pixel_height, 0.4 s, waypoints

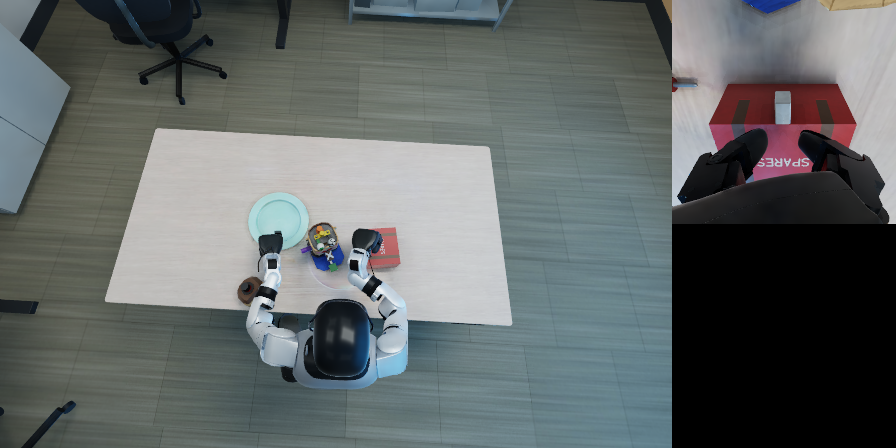R 128 1035 272, 35 94 3, -7 0 100, 26, tips -9 66 130, -10 97 129, -47 41 57. L -217 1116 271, -15 99 -1, 12 3 99, 89, tips 11 32 122, 12 139 129, 45 46 56. Camera 1132, 1 95 32, 100 -1 0

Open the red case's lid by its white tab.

R368245098500500500507t500501500i500499500 L276256012497499501505t500500500i500500500
